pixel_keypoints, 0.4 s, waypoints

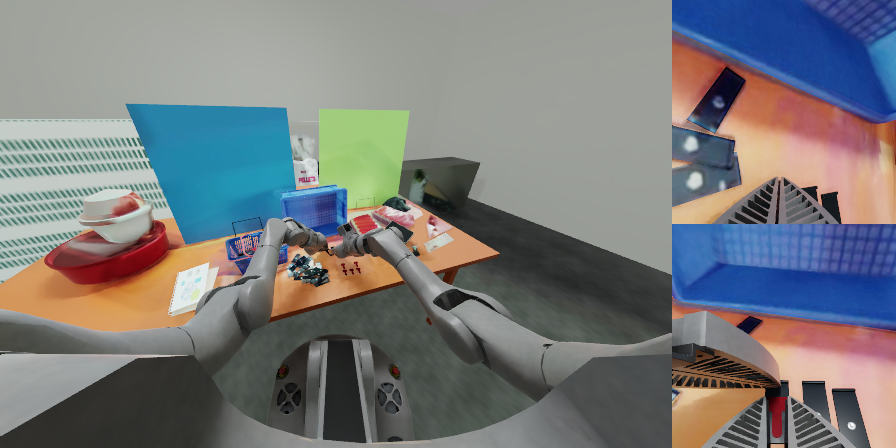R -20 127 906, -47 21 86, 81 -28 51, 12. L -53 119 939, 30 29 91, 72 -69 -2, 0. Base. Camera 588, 1 -87 -50

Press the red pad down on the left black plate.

R509537504495542507497539499 L480530500491535500488539500 B500500500
